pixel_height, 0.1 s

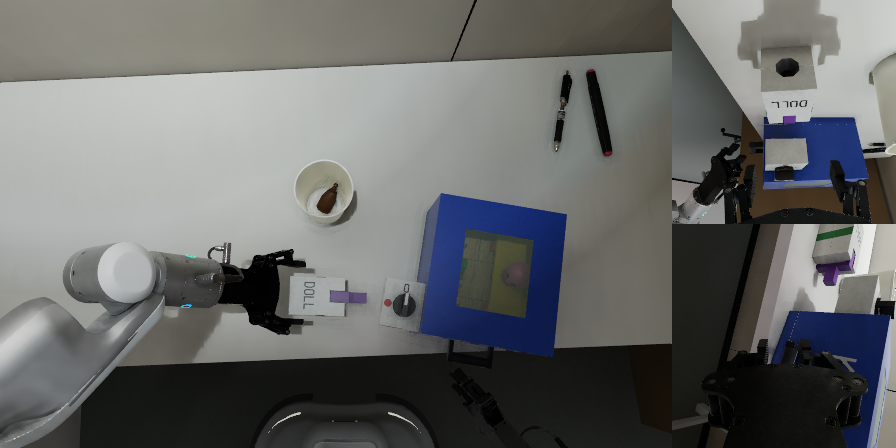R 176 807 -82, -47 57 67, -24 -81 53, 30. L -66 720 48, 64 76 -2, 3 0 100, 70. Camera 866, -1 98 19, 100 1 0

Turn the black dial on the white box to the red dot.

R452381089486485481499 L293292146500500500501
